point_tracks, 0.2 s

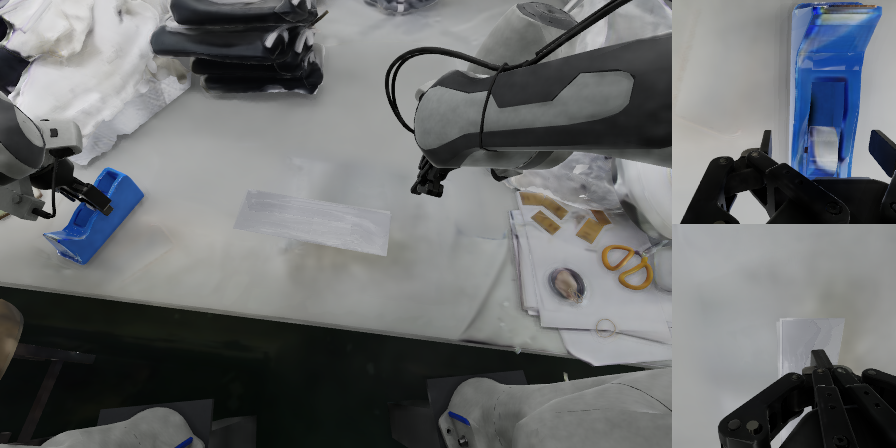R 164 -70 637, -18 45 88, -16 87 -47, 1. L -538 -41 701, -4 46 89, -93 -35 14, 87. Camera 695, 4 -47 -88
0: (446.6, 150.4, 0.532)
1: (417.9, 184.9, 0.642)
2: (417.4, 193.4, 0.632)
10: (51.9, 172.8, 0.594)
11: (73.7, 197.4, 0.708)
12: (112.9, 213.8, 0.693)

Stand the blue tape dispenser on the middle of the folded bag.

0: (446.5, 150.4, 0.532)
1: (417.9, 185.0, 0.642)
2: (417.4, 193.4, 0.632)
10: (57.6, 176.8, 0.611)
11: (77.5, 200.2, 0.725)
12: (115.8, 217.0, 0.709)
